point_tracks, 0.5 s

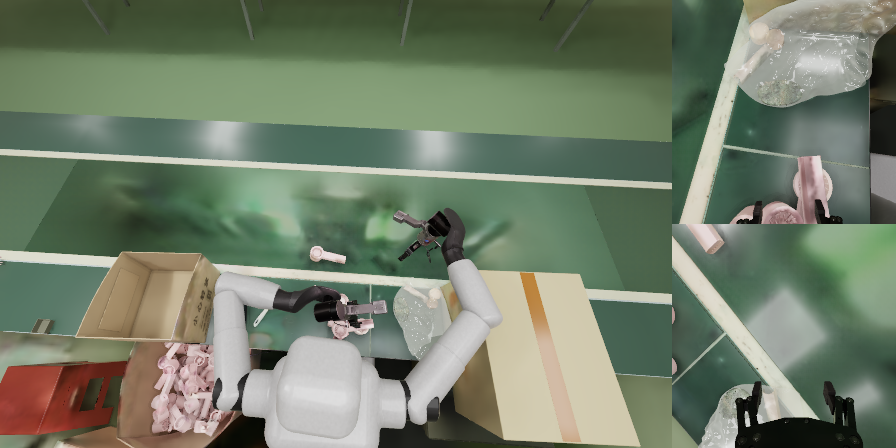R 298 123 1190, -28 48 83, 67 -52 53, 71. L 84 347 1081, 42 31 85, 11 92 -39, 60. Camera 1256, 0 -45 -90
0: (421.2, 240.8, 1.090)
1: (400.3, 259.2, 1.166)
2: (411.8, 246.9, 1.214)
10: (345.4, 312.9, 0.978)
11: (359.2, 325.0, 1.065)
12: (356.2, 303.4, 1.096)

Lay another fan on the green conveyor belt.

0: (421.2, 240.8, 1.090)
1: (400.3, 259.2, 1.166)
2: (411.8, 247.0, 1.214)
10: (350.8, 320.2, 0.972)
11: (362.7, 331.7, 1.062)
12: (359.2, 309.7, 1.093)
